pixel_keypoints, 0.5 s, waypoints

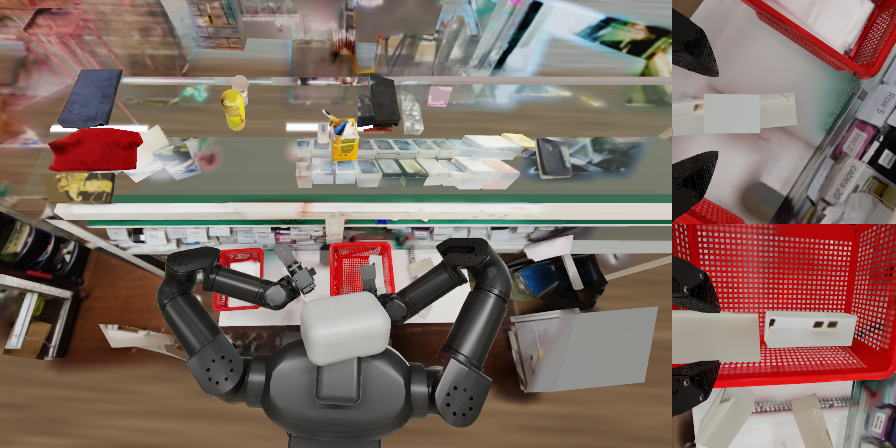R 157 281 1147, 25 14 96, 97 -11 -23, 45. L -139 212 1161, -15 19 97, 83 -52 23, 74. Camera 1280, 0 -40 -92

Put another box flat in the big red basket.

R537619507539613502544613511 L464585500473575499453594501
